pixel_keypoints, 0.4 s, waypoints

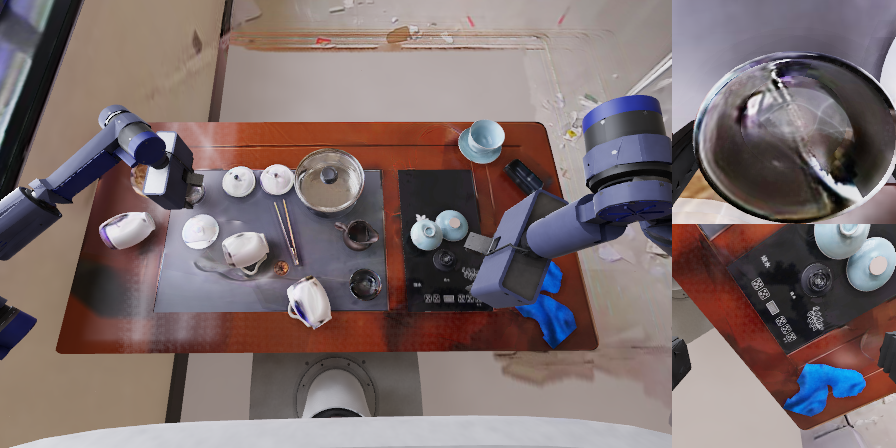R 247 70 536, 0 31 95, 50 -82 27, 82. L -365 -82 803, 0 32 95, -2 95 -32, 74. Base. Head 0 72. Camera 780, 0 -32 -95

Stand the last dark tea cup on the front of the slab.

R686537500635602500657524500 L329404403352469417358418417 B500500500 E500500
